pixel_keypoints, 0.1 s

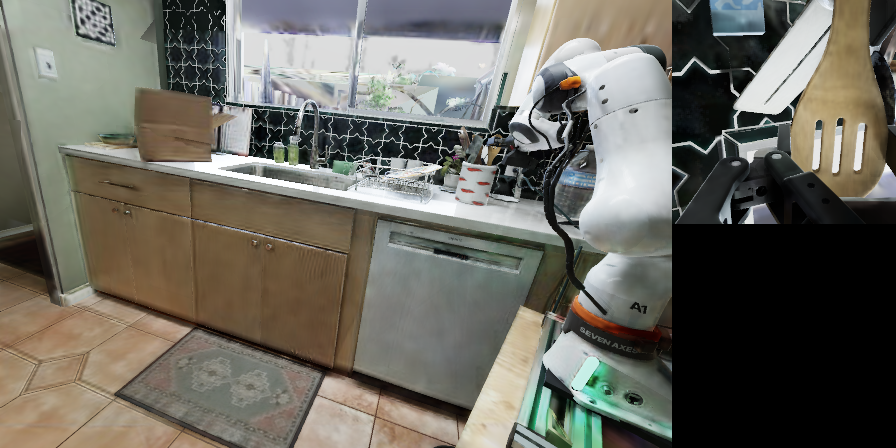R 699 -345 1275, -12 -15 98, -98 -13 -14, 62. Camera 284, 10 -94 -33

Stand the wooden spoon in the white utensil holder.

R678378498662384496653383501
